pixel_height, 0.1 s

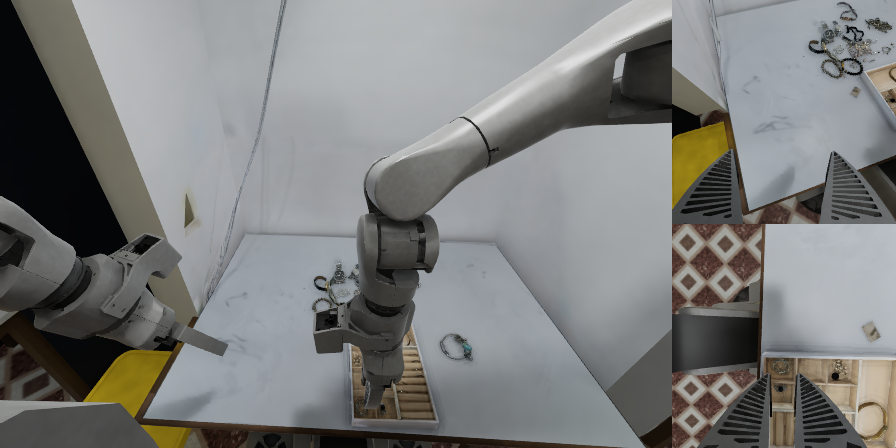R 68 520 254, 0 100 0, -2 0 100, 31. L -248 432 301, 15 91 38, 93 0 -36, 119. Base. Camera 577, 1 53 85, 100 -2 0

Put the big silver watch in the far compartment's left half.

R365373061503487498499 L193337145500500500500
